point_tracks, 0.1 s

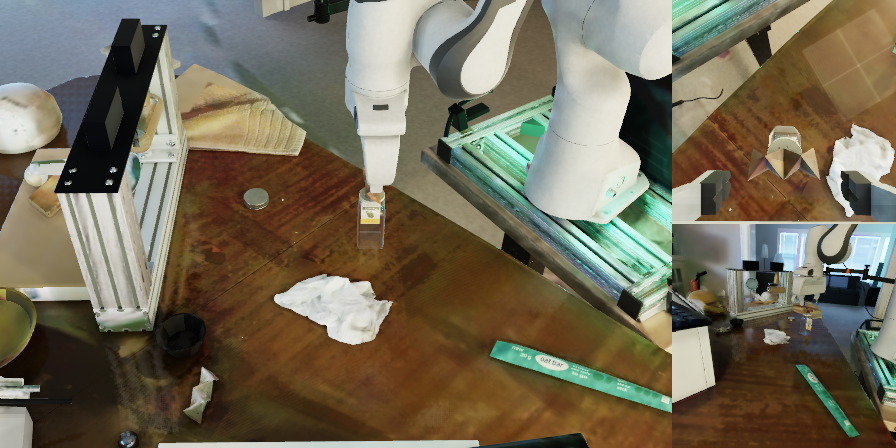R 57 -89 1137, 0 74 67, 4 67 -74, 78. Camera 855, 0 -74 -67
0: (376.6, 97.1, 1.057)
1: (371.1, 145.8, 1.174)
2: (376.3, 185.4, 1.101)

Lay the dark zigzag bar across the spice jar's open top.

0: (389.3, 74.3, 1.040)
1: (382.7, 125.9, 1.157)
2: (388.7, 164.9, 1.084)
